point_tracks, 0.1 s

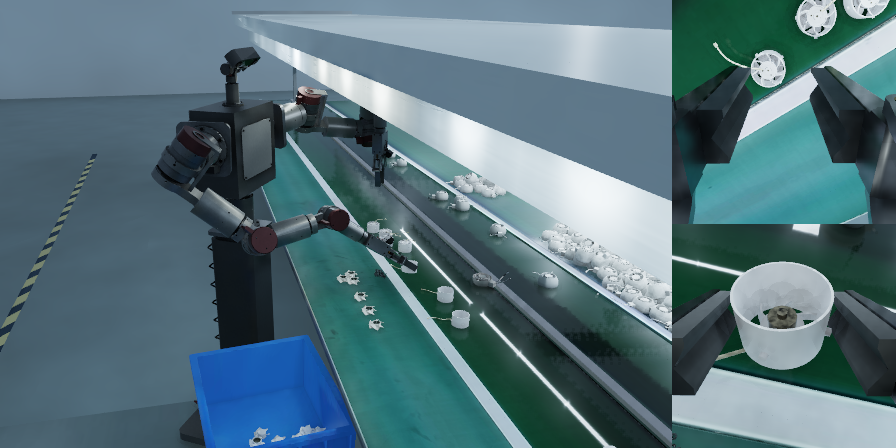R 244 138 1991, 78 47 42, 39 18 -91, 52. L 173 -168 2373, 1 94 34, -34 32 -88, 34. Camera 871, 0 -94 -34
0: (382.3, 249.1, 1.940)
1: (403.8, 262.8, 2.023)
2: (414.5, 268.0, 1.958)
10: (379.9, 152.1, 2.333)
11: (377.6, 183.6, 2.349)
12: (381.4, 180.0, 2.397)

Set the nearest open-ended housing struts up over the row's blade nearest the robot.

0: (381.9, 244.8, 1.924)
1: (401.8, 262.5, 2.003)
2: (412.2, 265.5, 1.948)
10: (379.9, 152.1, 2.333)
11: (377.7, 183.5, 2.350)
12: (381.3, 180.1, 2.396)
